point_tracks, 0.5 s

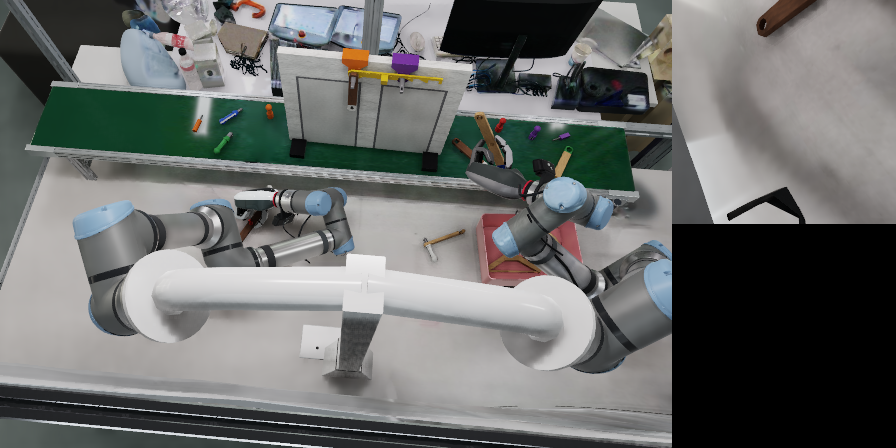R 429 -232 1342, 24 -77 59, -87 11 49, 25, tips -36 109 199, -34 150 200, -24 122 123, -46 121 109, -64 115 91. L -307 -8 1730, -10 53 84, -85 -48 20, 40, tips 40 103 198, 36 157 199, 26 121 119, 47 120 105, 66 113 87. Camera 1623, 0 -40 -92
0: (487.5, 171.2, 1.271)
1: (498.2, 139.4, 1.331)
2: (481.8, 142.5, 1.353)
3: (-0.036, 0.109, 0.199)
4: (-0.034, 0.150, 0.200)
5: (-0.024, 0.122, 0.123)
6: (-0.046, 0.121, 0.109)
7: (-0.064, 0.115, 0.091)
10: (248.8, 203.0, 1.629)
11: (243.8, 217.8, 1.736)
12: (257.3, 225.8, 1.724)
13: (0.040, 0.103, 0.198)
14: (0.036, 0.157, 0.199)
15: (0.026, 0.121, 0.119)
16: (0.047, 0.120, 0.105)
17: (0.066, 0.113, 0.087)

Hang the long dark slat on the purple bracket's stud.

0: (487.5, 171.2, 1.271)
1: (493.6, 140.3, 1.337)
2: (486.2, 141.7, 1.347)
3: (-0.036, 0.108, 0.200)
4: (-0.034, 0.149, 0.200)
10: (248.9, 203.9, 1.635)
11: (246.6, 220.1, 1.740)
12: (254.8, 225.0, 1.732)
13: (0.040, 0.110, 0.194)
14: (0.037, 0.147, 0.195)
